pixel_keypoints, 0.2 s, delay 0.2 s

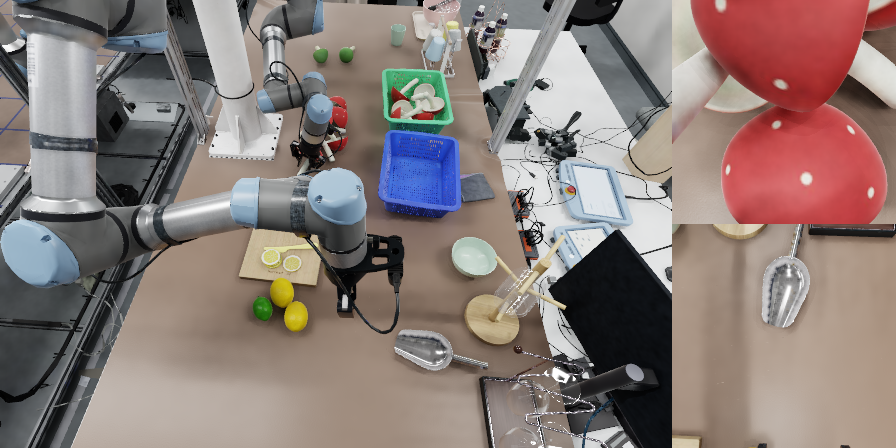R 27 151 725, 8 62 78, -7 78 -62, 52. L -117 -216 1348, -23 44 87, 87 49 -2, 41. Camera 1011, 1 -58 -82

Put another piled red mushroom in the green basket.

R510565500514590497512635503 L474388507470419506466415506
